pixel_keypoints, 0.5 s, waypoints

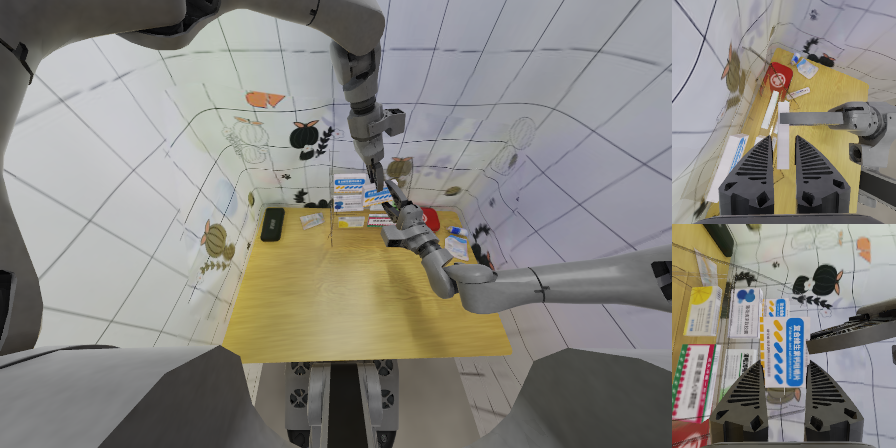R 177 -107 658, -28 -72 63, -2 -66 -75, 79. L 132 -133 619, 28 57 78, 29 72 -63, 41. Base. Head 0 53. Camera 745, 0 -60 -80

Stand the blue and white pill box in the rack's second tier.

R568491502548469495553440507 L536394506544447511537434499 B499499499 E500499
